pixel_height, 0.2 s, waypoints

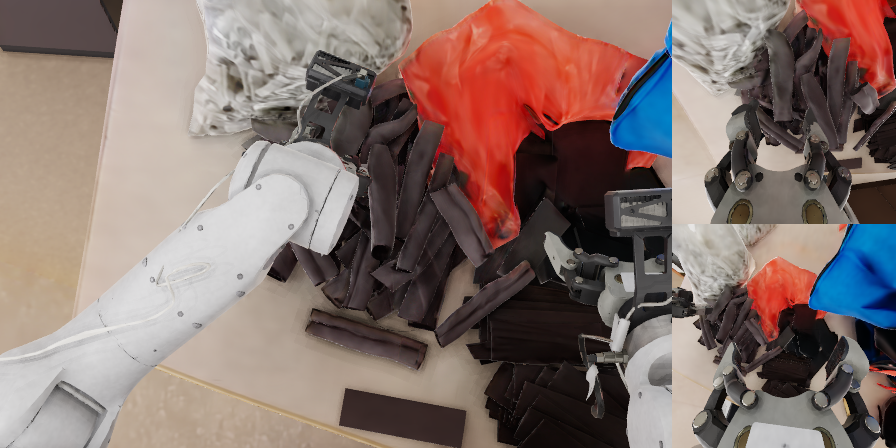R 270 840 204, -7 58 81, 100 2 7, 121. L -3 967 317, 14 89 43, 93 3 -37, 57. Camera 1123, 0 97 24, 100 0 0

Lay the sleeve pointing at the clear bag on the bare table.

R610230283500500500496 L334161155500500500499
